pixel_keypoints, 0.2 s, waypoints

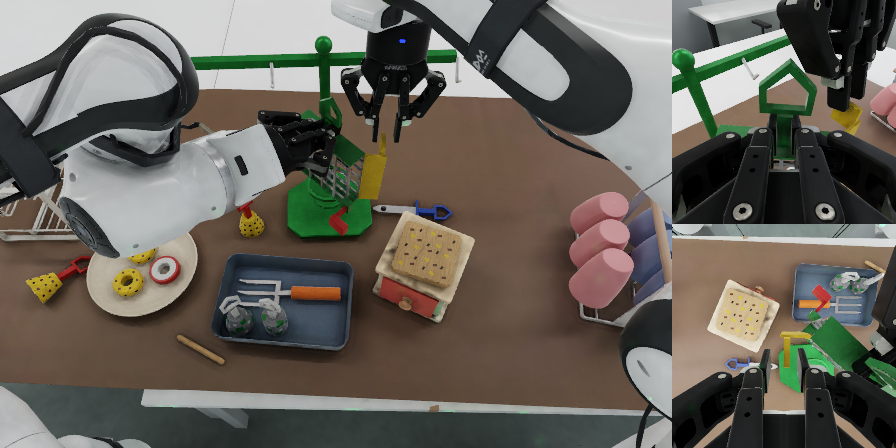R 71 -130 624, -3 70 72, -100 -3 -1, 28. L -9 -137 627, 64 -41 65, 73 58 -36, 13. Camera 856, 0 -52 -85

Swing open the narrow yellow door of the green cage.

R561213475564345478534342478 L432395500498361504488351497
